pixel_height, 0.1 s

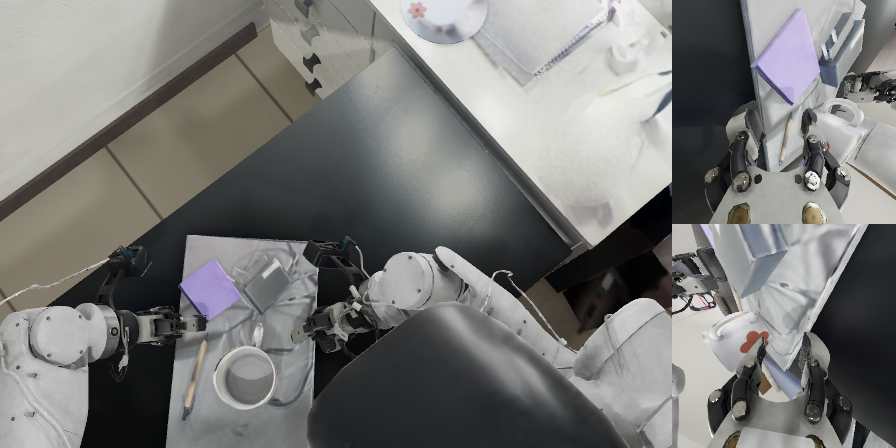R -44 1195 108, -68 70 -22, 69 71 10, 48. L -235 1193 126, 61 78 16, 79 -61 -2, 54. Camera 1206, 0 97 23, 100 0 0

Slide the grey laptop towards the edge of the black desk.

R310337021499501503496 L203313017504505497496
